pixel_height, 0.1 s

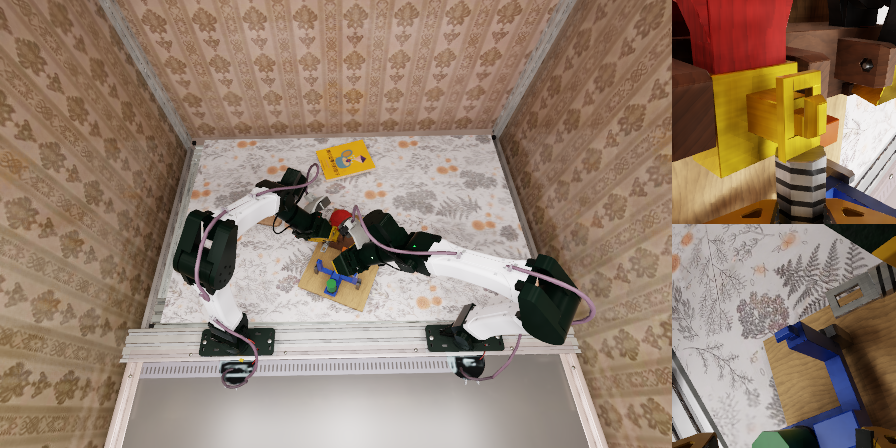R -7 807 347, -74 66 13, 55 49 68, 47. L -48 852 434, 68 71 -18, 67 -71 -21, 14. Camera 958, -2 87 49, 100 3 0

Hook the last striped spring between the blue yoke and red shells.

R341259151500500500501 L326239105501500501496
